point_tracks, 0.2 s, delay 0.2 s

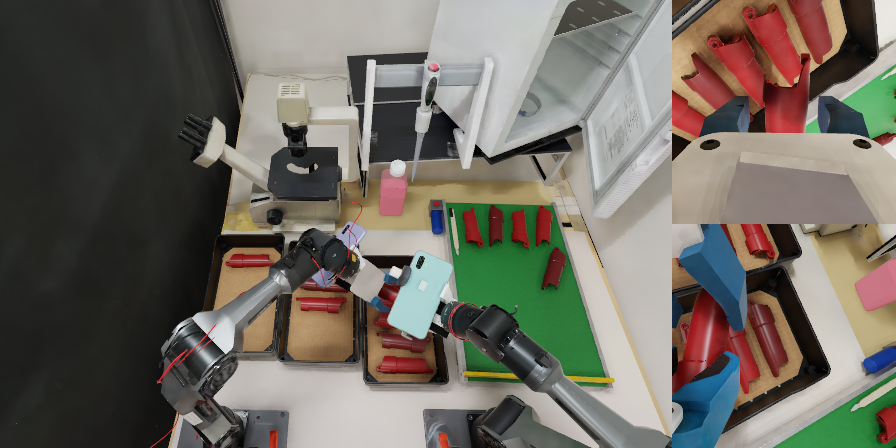R 171 182 911, -30 -1 95, 45 -88 13, 35. L 125 161 930, 49 34 80, 45 -89 10, 50. Camera 1007, -2 -56 -83
0: (440.9, 317.1, 0.797)
1: (406.6, 316.0, 0.908)
2: (417.1, 293.6, 0.915)
10: (367.7, 282.5, 0.834)
11: (396.9, 280.4, 0.934)
12: (383.6, 308.2, 0.926)

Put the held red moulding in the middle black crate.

0: (440.8, 317.2, 0.797)
1: (407.1, 314.8, 0.908)
2: (416.5, 294.9, 0.914)
10: (367.7, 282.4, 0.840)
11: (395.8, 280.7, 0.939)
12: (384.0, 306.0, 0.933)
